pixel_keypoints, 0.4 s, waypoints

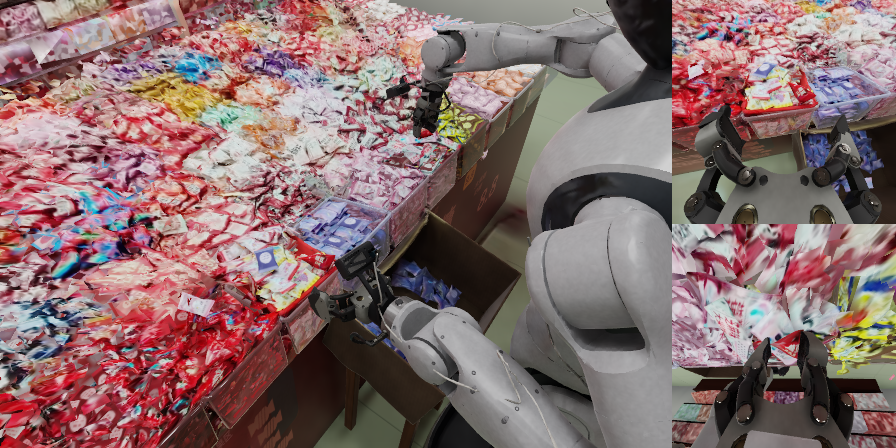R 247 -267 1273, -11 70 71, 70 -45 56, 37. L 2 104 821, -65 -31 70, 74 -47 48, 121. Camera 882, 0 -73 -69

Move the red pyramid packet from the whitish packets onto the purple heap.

R596298488583356497587353481
